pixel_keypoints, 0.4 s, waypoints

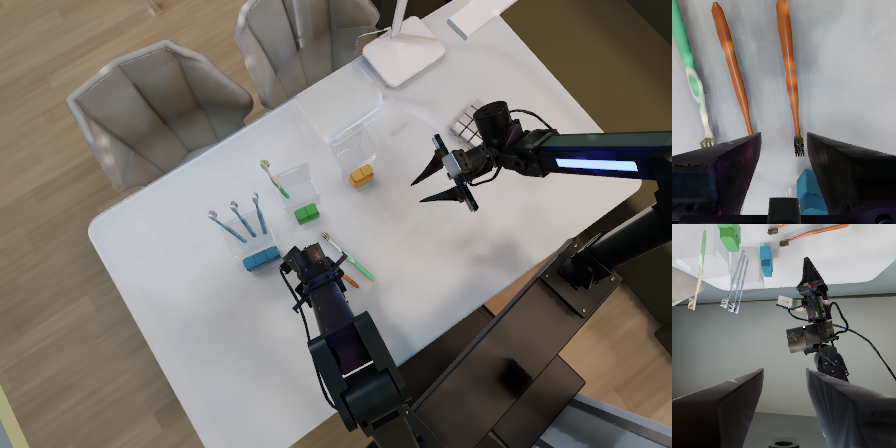R 173 -68 775, -87 44 22, 41 89 -20, 36. L -43 138 939, -10 5 99, -69 71 -11, 34. Camera 1032, 0 -21 -98

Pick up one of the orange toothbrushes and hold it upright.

R639409500577432501591471499 L482585517479604511495576513
